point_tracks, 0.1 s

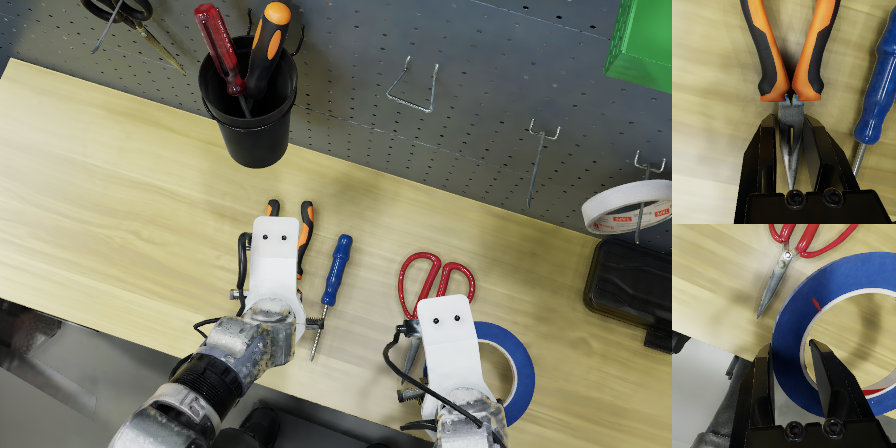R 108 175 859, -5 -5 100, 98 -18 4, 24. L -62 82 962, 3 -15 99, 100 7 -2, 18. Camera 964, 0 -25 -97
0: (460.1, 419.9, 0.740)
1: (416.7, 390.8, 0.858)
2: (457.1, 383.1, 0.860)
10: (274.0, 318.3, 0.843)
11: (300.3, 293.0, 0.961)
12: (268.6, 290.8, 0.962)

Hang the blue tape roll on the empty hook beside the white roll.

0: (456.4, 426.6, 0.718)
1: (430.3, 364.4, 0.832)
2: (449.5, 362.3, 0.831)
10: (265.8, 323.7, 0.830)
11: (287.4, 296.6, 0.948)
12: (270.6, 294.9, 0.949)
